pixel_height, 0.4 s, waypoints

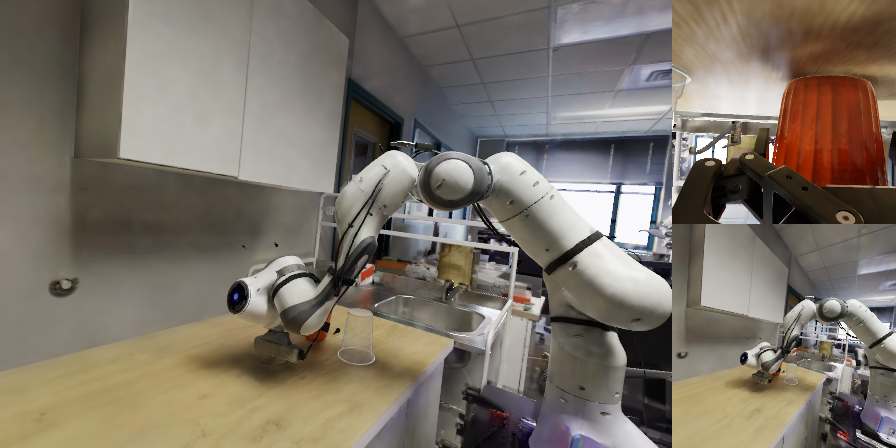R -32 346 936, 45 42 79, -87 2 49, 88. Camera 389, 0 5 100, 100 -9 0

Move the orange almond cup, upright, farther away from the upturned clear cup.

R317323048500496502501
